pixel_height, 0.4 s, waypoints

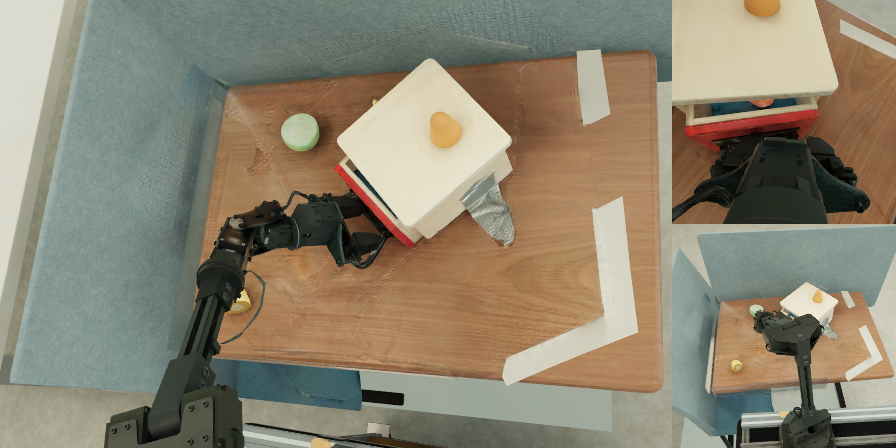R -236 714 208, 59 77 24, 48 -10 -87, 38. Camera 784, -34 90 27, 94 35 0

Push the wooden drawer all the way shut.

R381209071501502500499
